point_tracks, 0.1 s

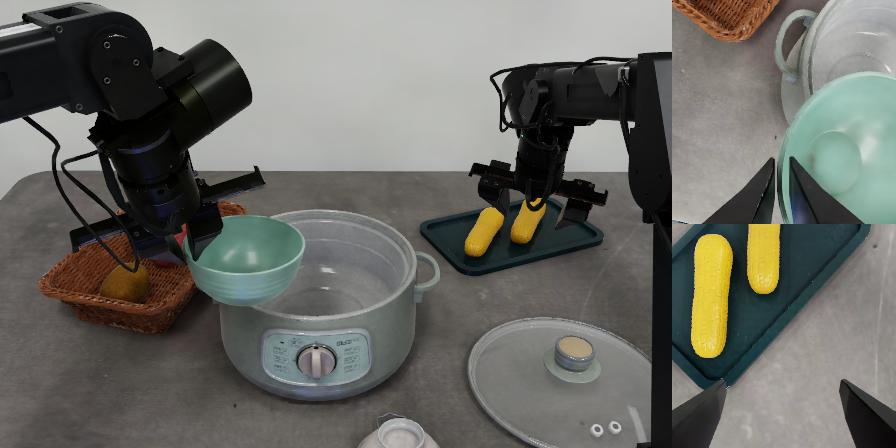R 270 -9 943, 14 54 83, 90 27 -33, 67. L -144 30 663, 2 55 83, 93 -31 18, 6. Camera 581, 0 -86 -50
0: (540.3, 164.3, 0.843)
1: (500.5, 209.1, 0.957)
2: (563.1, 226.0, 0.928)
10: (158.4, 180.2, 0.563)
11: (200.4, 250.7, 0.665)
12: (174.7, 259.1, 0.661)

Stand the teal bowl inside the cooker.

0: (537.5, 170.0, 0.823)
1: (497.4, 215.4, 0.938)
2: (562.1, 233.3, 0.907)
10: (178.1, 167.8, 0.575)
11: (213.9, 240.4, 0.677)
12: (194.3, 246.7, 0.673)
